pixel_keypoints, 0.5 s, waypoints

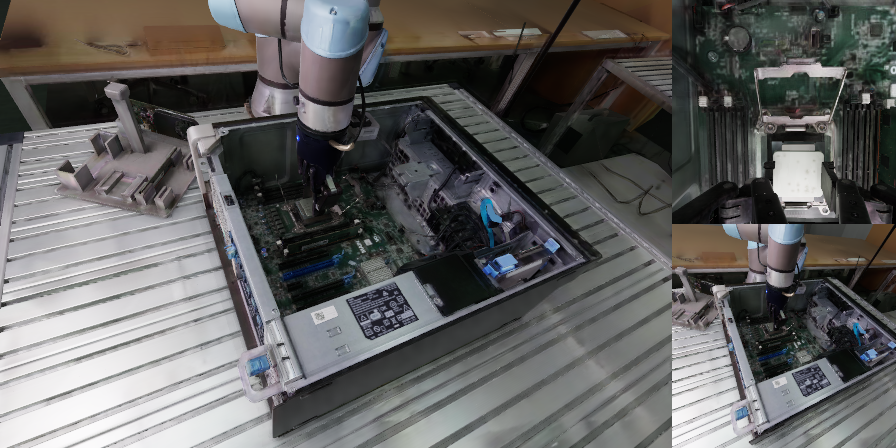R -41 -38 617, -13 65 75, 41 73 -55, 40. Camera 499, 14 -64 -75

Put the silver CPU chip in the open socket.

R484393511476466492480478528
